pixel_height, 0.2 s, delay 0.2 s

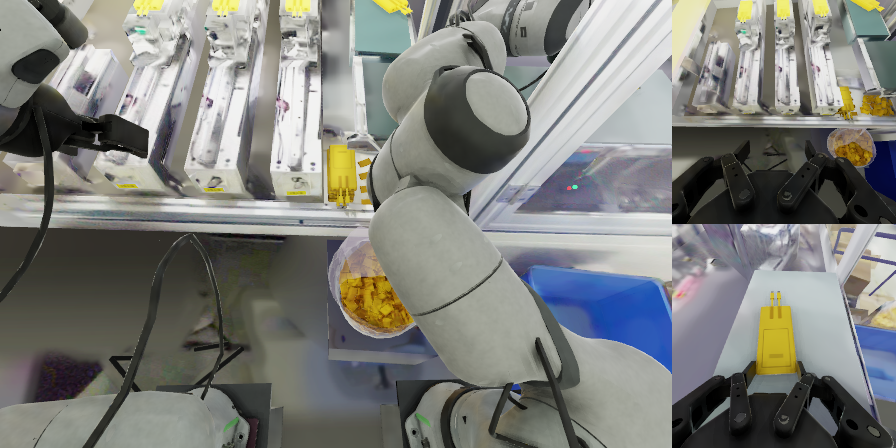R 563 497 642, 59 80 4, 8 -1 -100, 68. L -296 338 295, -2 89 46, 100 3 -1, 88. Camera 719, 2 88 48, 100 -2 0

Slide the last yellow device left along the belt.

R570089215501499498486
